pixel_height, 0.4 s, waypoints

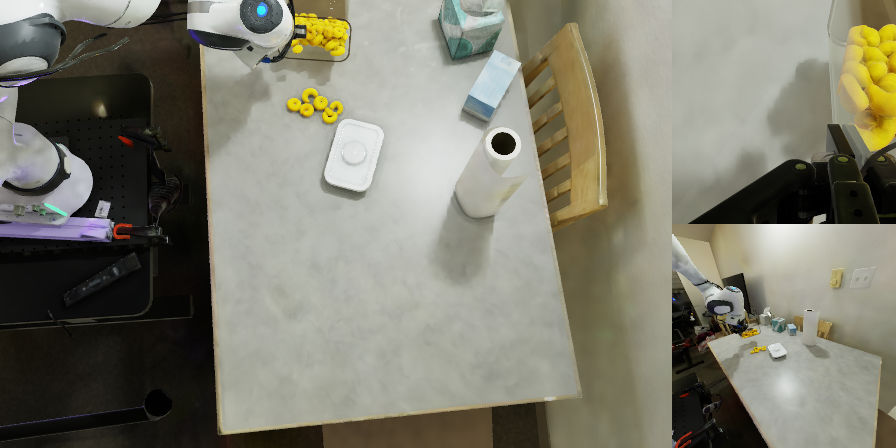R -127 1246 748, 1 91 42, 100 1 -3, 3. Camera 1379, 0 97 25, 100 0 0

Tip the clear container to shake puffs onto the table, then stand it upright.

R281047183468501500497
